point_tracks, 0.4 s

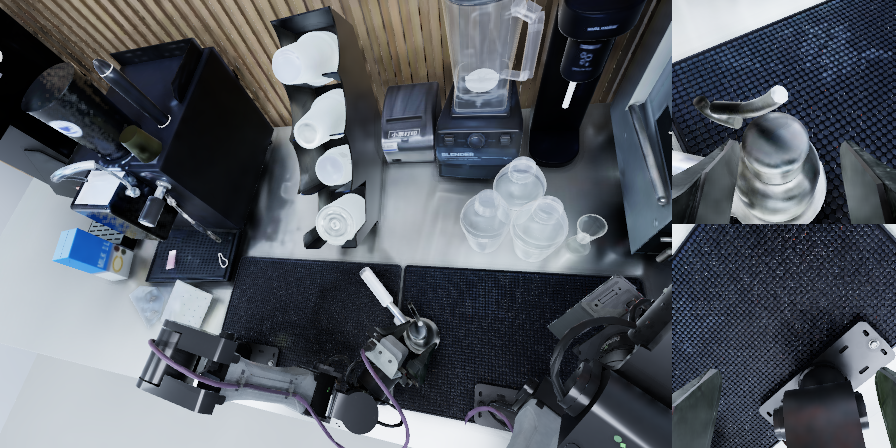R 355 163 462, 65 -5 75, 57 69 -45, 87. L 160 216 695, 68 -68 25, 69 49 -53, 58. Camera 810, -32 -41 -85
0: (603.3, 387.5, 0.371)
1: (575.8, 317.4, 0.486)
2: (652.1, 388.1, 0.438)
10: (378.0, 385.2, 0.665)
11: (435.5, 349.6, 0.674)
12: (402.6, 322.9, 0.716)

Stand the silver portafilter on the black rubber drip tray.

0: (603.6, 387.5, 0.371)
1: (575.9, 317.4, 0.486)
2: (652.2, 388.2, 0.438)
10: (375.3, 383.3, 0.666)
11: (432.3, 347.7, 0.679)
12: (399.9, 321.3, 0.718)
